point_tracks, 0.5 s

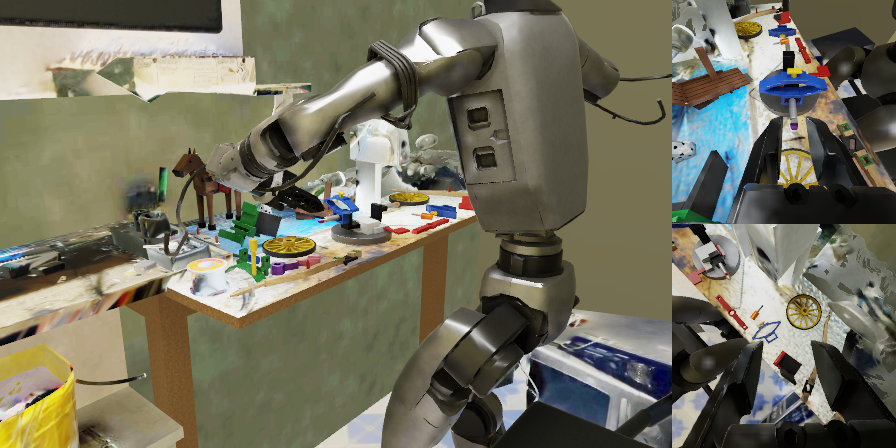R 245 -203 1088, -56 80 21, -9 -31 94, 44. L -36 -30 895, 72 33 61, 57 23 -79, 21. Camera 302, 0 -96 -29
0: (496.3, 69.7, 1.063)
1: (464.1, 124.0, 1.058)
2: (454.2, 119.6, 1.118)
10: (255.0, 177.8, 0.821)
11: (321.2, 208.3, 0.879)
12: (307.6, 203.1, 0.911)

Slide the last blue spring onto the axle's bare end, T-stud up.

0: (478.6, 69.0, 1.040)
1: (467.7, 133.2, 1.038)
2: (451.8, 128.6, 1.097)
10: (254.9, 177.8, 0.822)
11: (321.4, 208.4, 0.878)
12: (307.5, 203.0, 0.912)
